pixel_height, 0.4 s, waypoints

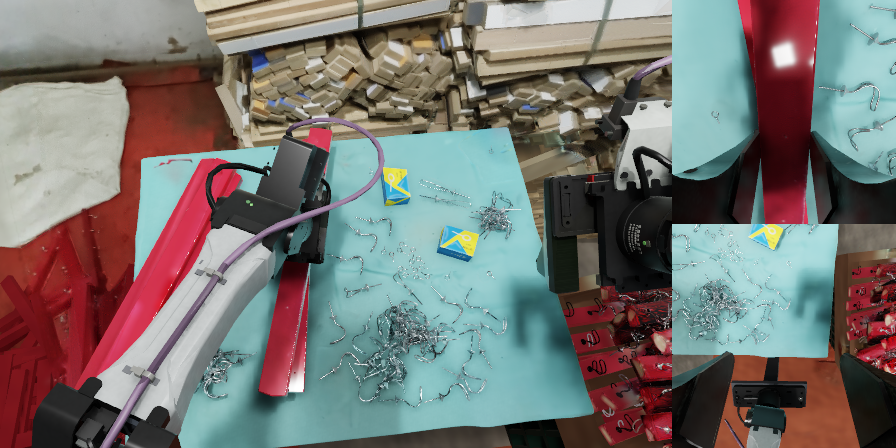R 250 456 155, -5 88 48, 99 0 11, 87. L -60 683 248, 8 91 40, 99 -2 -15, 39. Camera 764, -1 92 38, 100 1 0

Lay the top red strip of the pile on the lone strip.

L300244045503486502488
